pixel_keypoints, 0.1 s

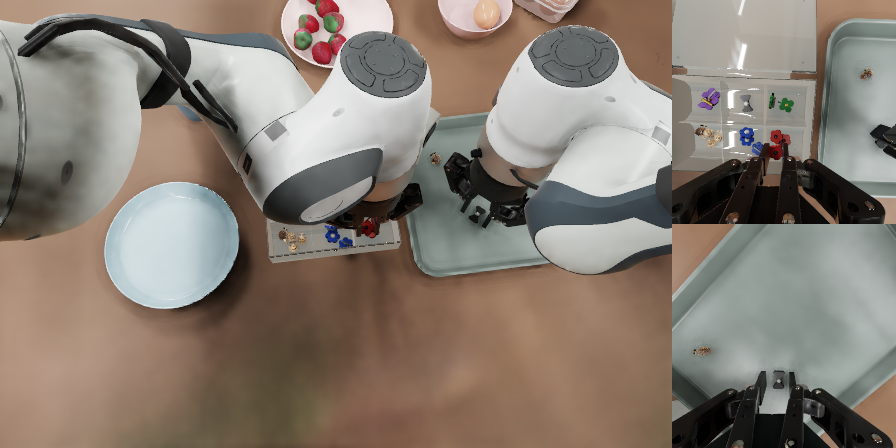R 204 -18 792, 1 36 93, 80 56 -22, 32. L 42 1 756, 1 36 93, 99 -15 5, 20. Camera 750, -1 -36 -93

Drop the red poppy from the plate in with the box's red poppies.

R664426498626466499660498497 L535445504539500503524502504
